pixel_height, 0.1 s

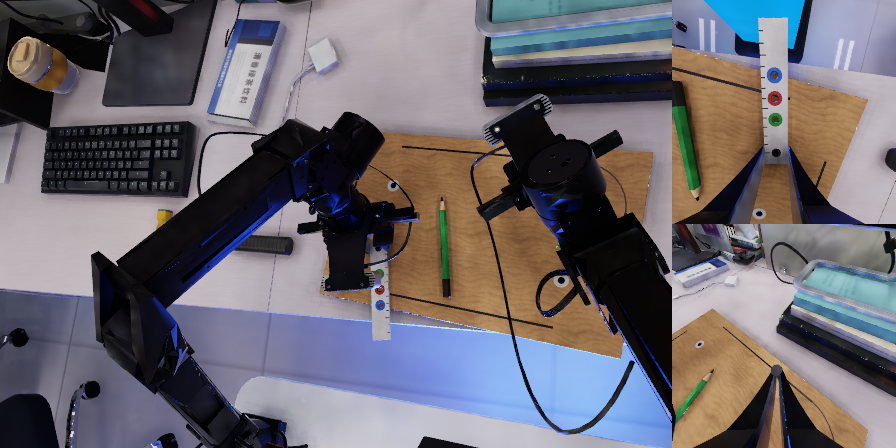R -85 726 276, -33 56 76, 91 0 40, 4. L -309 795 188, 0 97 -25, -100 0 -1, 26. Camera 830, -41 88 25, 91 42 0

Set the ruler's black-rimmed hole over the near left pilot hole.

R526146104500500500496 L376247035499499498486
